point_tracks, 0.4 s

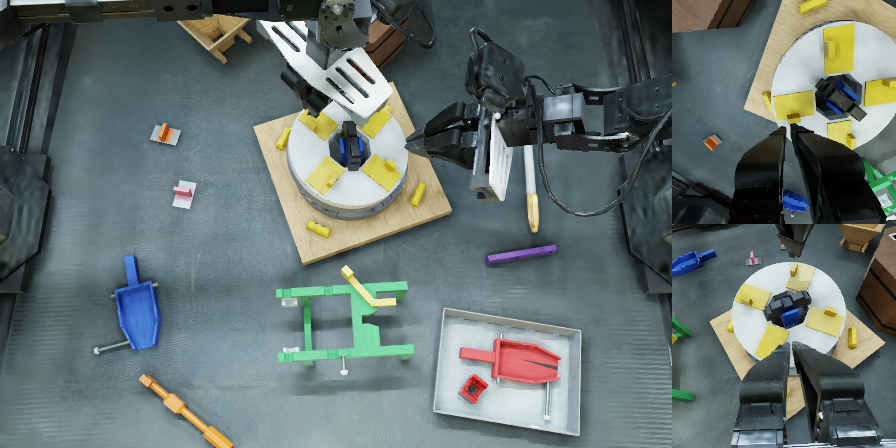R 91 -94 672, -86 3 51, 21 -90 39, 1. L -29 -138 670, -9 23 97, 72 69 -10, 3. Camera 722, 0 -33 -94
0: (520.7, 131.8, 0.610)
1: (413.4, 150.8, 0.668)
2: (416.2, 135.5, 0.676)
10: (316.7, 50.8, 0.553)
11: (317.8, 111.2, 0.669)
12: (303.9, 98.2, 0.671)

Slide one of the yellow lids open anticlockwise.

0: (523.0, 136.8, 0.626)
1: (417.7, 153.2, 0.683)
2: (419.9, 137.9, 0.690)
10: (339.4, 42.9, 0.559)
11: (330.6, 105.9, 0.673)
12: (316.3, 94.0, 0.674)
